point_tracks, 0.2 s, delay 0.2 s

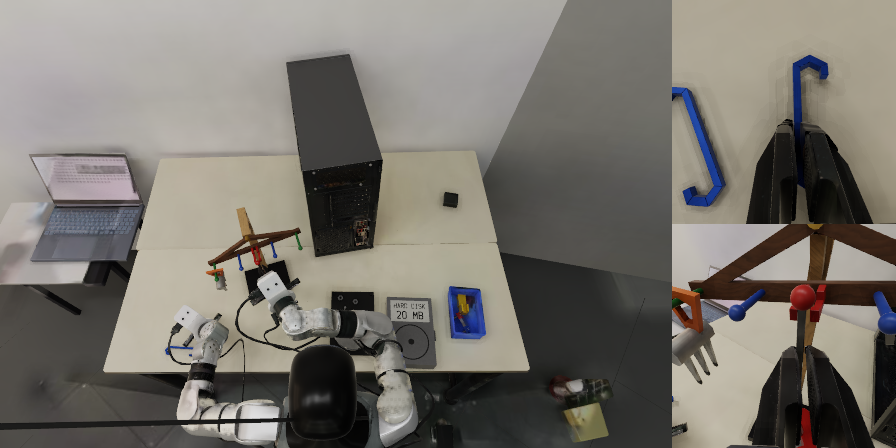R -177 113 960, -53 -65 54, 83 -52 20, 4. L -409 296 1151, -59 10 80, 50 -74 45, 4. Camera 1147, -3 -53 -85
0: (285.7, 308.9, 0.895)
1: (258.4, 273.5, 0.958)
2: (267.2, 268.1, 0.962)
10: (208.8, 331.0, 1.054)
11: (197.8, 322.4, 1.156)
12: (192.3, 329.6, 1.145)

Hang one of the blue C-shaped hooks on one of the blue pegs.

0: (285.8, 308.9, 0.895)
1: (259.3, 273.0, 0.958)
2: (266.5, 268.5, 0.962)
10: (206.7, 329.1, 1.040)
11: (195.0, 321.3, 1.141)
12: (190.4, 327.3, 1.132)
